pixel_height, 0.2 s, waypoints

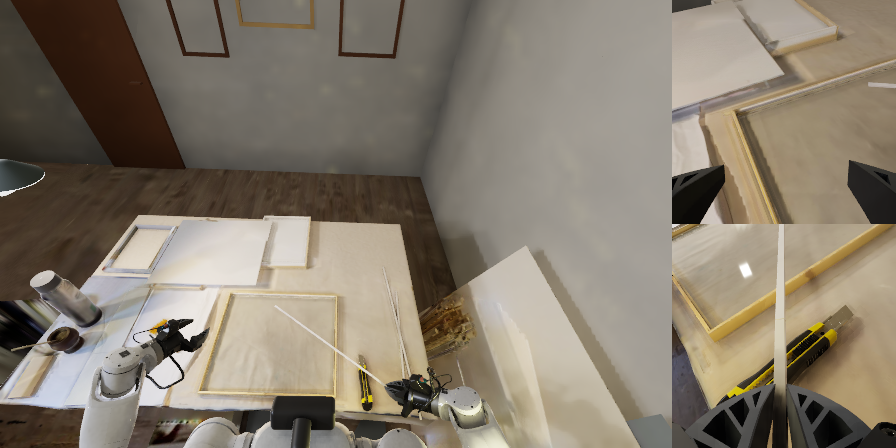R 215 1051 269, -74 56 37, 57 24 79, 7. L -443 944 430, 34 57 75, 91 1 -42, 80. Camera 1136, 2 71 71, 100 -3 0

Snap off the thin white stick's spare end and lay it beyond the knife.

R376382085499482501493
